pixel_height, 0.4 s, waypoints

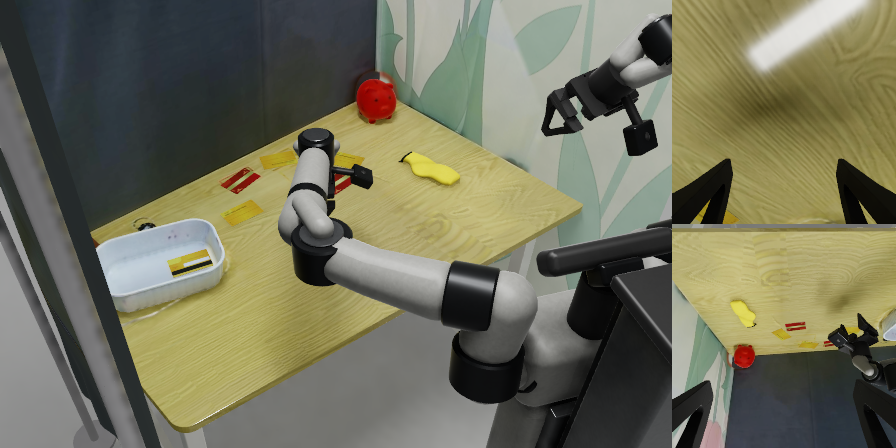R 361 591 895, -29 87 40, -82 -1 -57, 89. L -36 928 1064, 0 100 1, 3 1 -100, 66. Base. Camera 1031, 0 67 74, 100 0 0

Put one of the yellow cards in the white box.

R568120439500500500500 L318212103500500500501 B517511482
